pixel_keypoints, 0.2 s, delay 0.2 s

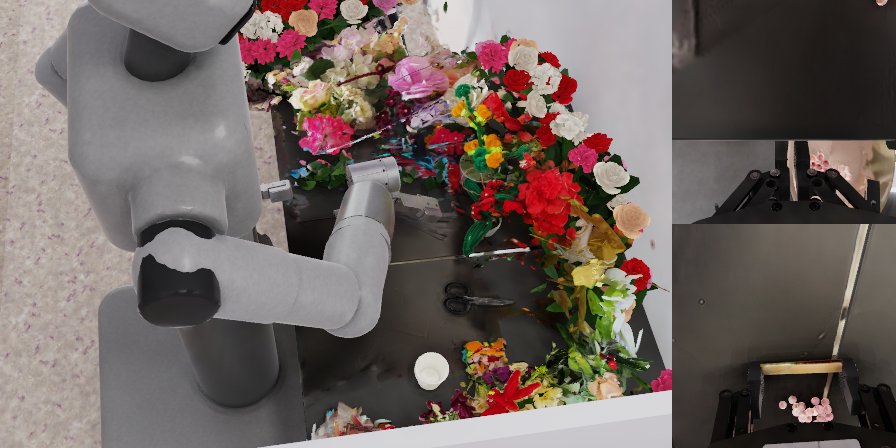R 54 55 1583, -1 50 86, 24 84 -49, 49. L -102 84 1640, 68 61 41, 13 45 -88, 3. Camera 1410, 0 -51 -86

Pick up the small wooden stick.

R518499500512528498519567501 L404508500449567502448560499
